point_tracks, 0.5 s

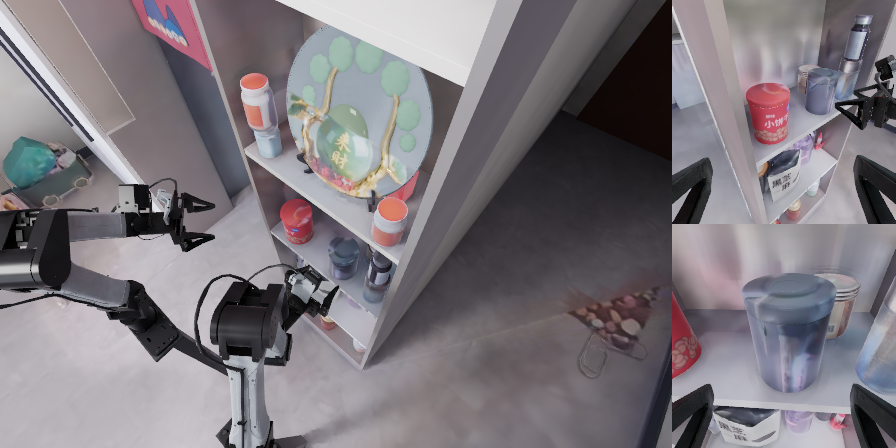R -42 151 901, 58 -53 62, 80 52 -31, 97. L -338 -9 875, 96 -6 26, 19 83 -53, 98. Camera 921, 0 -53 -85
0: (291.8, 309.4, 0.827)
1: (304.3, 267.3, 0.919)
2: (337.9, 291.5, 0.883)
10: (159.6, 223.2, 0.843)
11: (209.1, 239.6, 0.844)
12: (209.6, 203.2, 0.906)

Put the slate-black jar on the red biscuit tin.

0: (295.5, 310.0, 0.839)
1: (307.8, 269.4, 0.934)
2: (340.8, 293.2, 0.896)
10: (159.6, 223.1, 0.844)
11: (209.1, 239.5, 0.844)
12: (209.6, 203.1, 0.907)
